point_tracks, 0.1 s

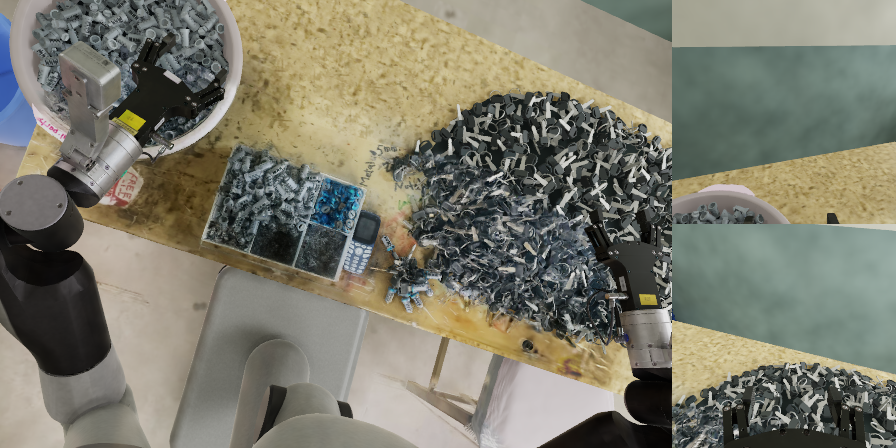R 423 -7 658, -3 -95 30, 99 2 16, 69. L -182 -206 565, 46 -78 42, 83 55 10, 69. Camera 804, 19 -4 -98
0: (639.9, 300.8, 0.622)
1: (593.8, 218.9, 0.651)
2: (647.3, 220.1, 0.665)
10: (130.7, 126.9, 0.515)
11: (222.9, 82.9, 0.570)
12: (162.5, 41.6, 0.561)

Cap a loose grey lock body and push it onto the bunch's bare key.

0: (639.8, 300.3, 0.619)
1: (600.8, 220.2, 0.657)
2: (630.3, 220.3, 0.665)
10: (138.6, 131.6, 0.516)
11: (215.2, 79.3, 0.574)
12: (181.5, 57.4, 0.569)
